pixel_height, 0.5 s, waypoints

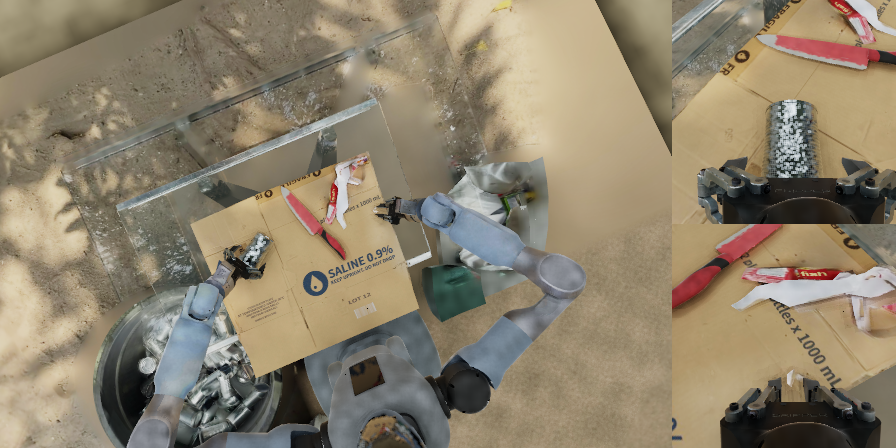R 145 1369 117, -50 86 7, 14 0 99, 24. L -285 1321 -34, 28 87 41, 82 0 -57, 103. Camera 1380, 0 100 5, 100 0 0

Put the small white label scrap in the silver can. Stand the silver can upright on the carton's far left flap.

R377211008500499500486 L257251037500500500500
